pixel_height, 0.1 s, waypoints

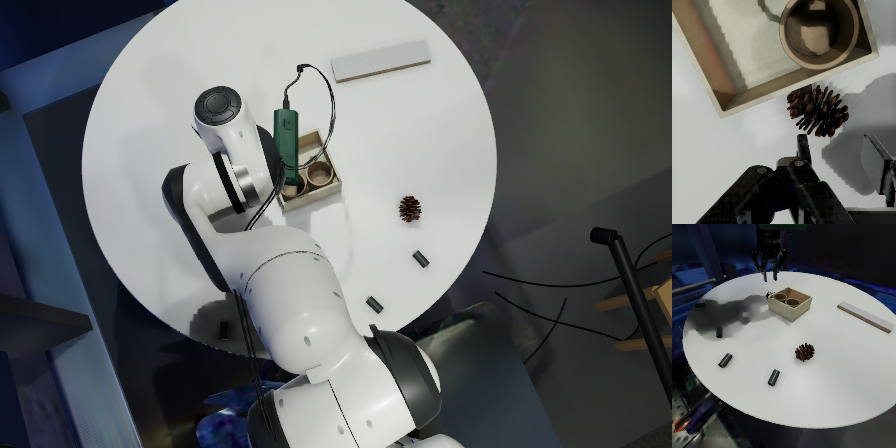R -164 1105 379, 1 100 1, 0 1 -100, 40. Camera 1212, 0 97 25, 100 0 0

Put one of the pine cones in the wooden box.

R256184081499481500532
